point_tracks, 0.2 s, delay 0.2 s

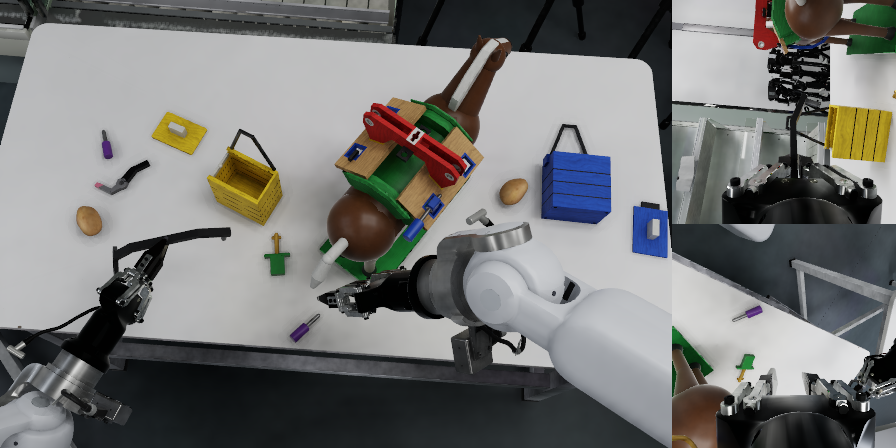R -4 95 891, -62 11 77, -74 24 -63, 32. L -244 29 942, 48 -81 35, 7 43 90, 8. Camera 1081, 0 -35 -94
0: (394.5, 291.6, 0.798)
1: (347.0, 288.8, 0.907)
2: (318.0, 300.7, 0.874)
10: (113.5, 316.5, 0.900)
11: (166.8, 248.2, 0.954)
12: (160.9, 240.4, 0.929)

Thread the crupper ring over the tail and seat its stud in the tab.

0: (361.3, 285.7, 0.780)
1: (320.0, 276.8, 0.892)
2: (292.3, 299.9, 0.863)
10: (135.3, 311.1, 0.900)
11: (193.1, 243.0, 0.932)
12: (190.5, 240.4, 0.912)
